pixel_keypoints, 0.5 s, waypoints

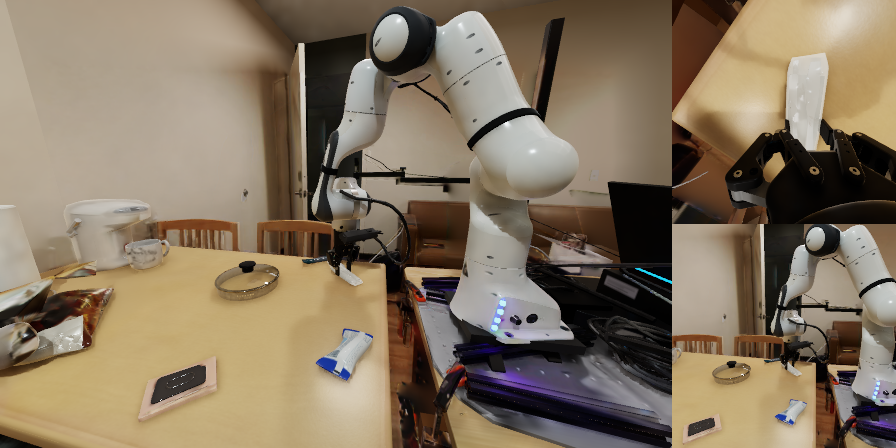R 27 179 844, -1 97 23, -84 12 -53, 49. Camera 388, 1 -97 -23

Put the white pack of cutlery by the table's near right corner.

R507525502511567499501573510
